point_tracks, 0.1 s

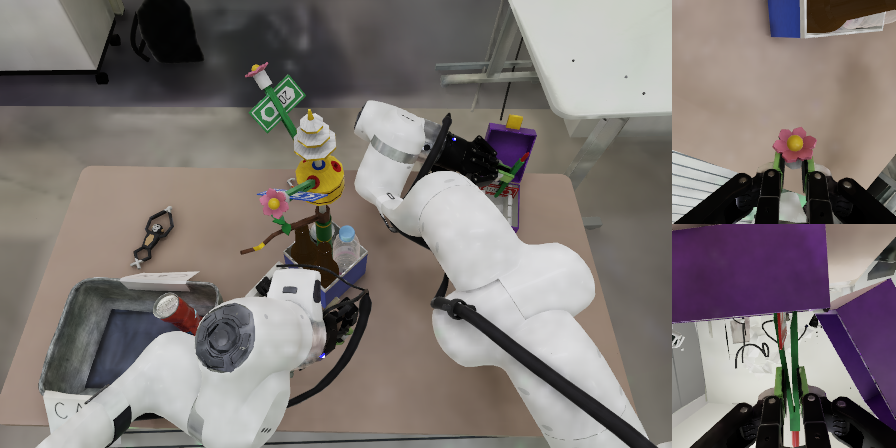R 369 -109 1047, 93 33 15, 22 -84 50, 14. L 10 182 806, 36 19 91, 67 -73 -12, 19. Camera 952, 0 -51 -86
0: (456.9, 154.2, 1.029)
1: (506.0, 180.0, 1.039)
2: (506.6, 167.6, 1.056)
10: (313.0, 335.1, 0.697)
11: (349.8, 325.1, 0.804)
12: (334.2, 341.4, 0.809)

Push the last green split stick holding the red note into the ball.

0: (453.6, 159.2, 1.046)
1: (501.9, 184.6, 1.056)
2: (502.6, 172.5, 1.073)
10: (313.1, 335.1, 0.697)
11: (346.2, 329.0, 0.805)
12: (337.9, 337.5, 0.808)
